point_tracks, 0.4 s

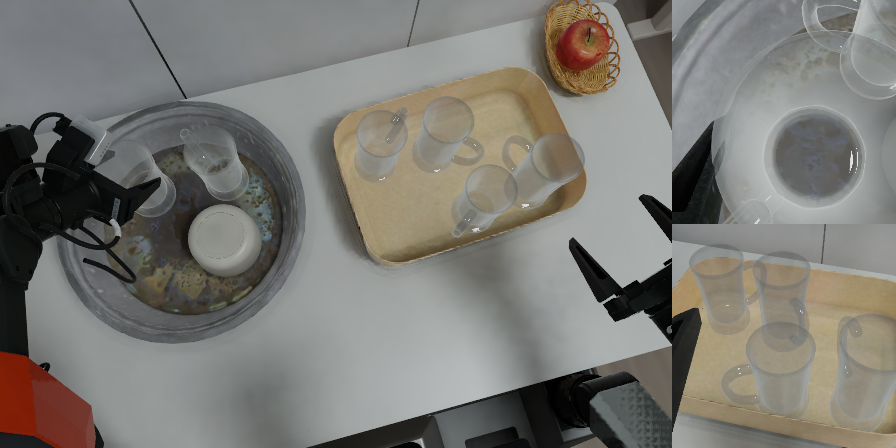R 298 3 569, -49 -80 35, 87 -48 12, 91. L -274 -73 711, 33 -41 85, 87 49 -10, 71. Camera 839, 0 -25 -97
0: (695.2, 323.3, 0.527)
1: (571.9, 251.3, 0.563)
2: (655.5, 202.0, 0.576)
10: (61.9, 203.1, 0.609)
11: (159.4, 185.8, 0.706)
12: (103.0, 153.1, 0.715)

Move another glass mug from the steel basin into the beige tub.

0: (695.1, 323.2, 0.527)
1: (571.8, 251.2, 0.563)
2: (655.6, 201.9, 0.576)
10: (112.4, 235.2, 0.546)
11: (200.6, 207.9, 0.645)
12: (167.5, 187.4, 0.653)
